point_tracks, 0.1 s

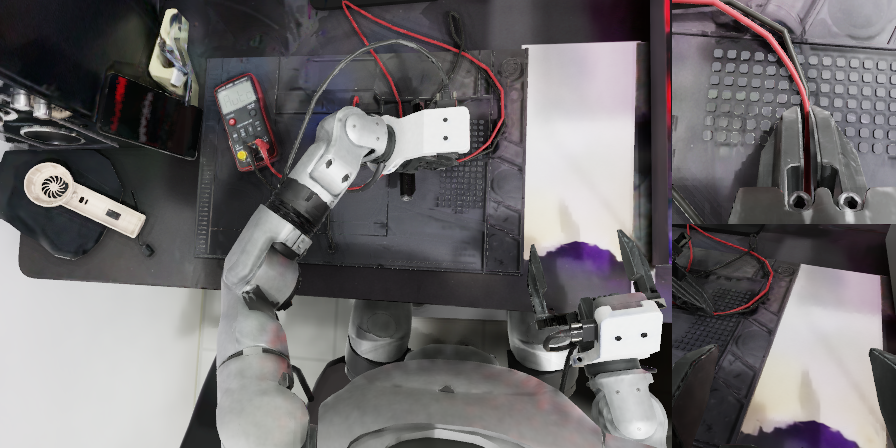R 258 25 553, -10 -92 37, 96 -18 -20, 84. L 153 -86 685, 81 7 58, 2 99 -15, 5. Camera 708, -20 -9 -98
0: (611.1, 362.4, 0.509)
1: (527.5, 255.7, 0.563)
2: (630.3, 238.8, 0.543)
10: (382.1, 144.3, 0.616)
11: (451.9, 167.9, 0.683)
12: (450.9, 149.7, 0.687)

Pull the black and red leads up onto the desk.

0: (611.2, 362.4, 0.509)
1: (527.6, 255.7, 0.563)
2: (630.5, 238.9, 0.543)
10: (384.2, 140.4, 0.609)
11: (455.3, 161.9, 0.675)
12: (454.7, 147.0, 0.678)
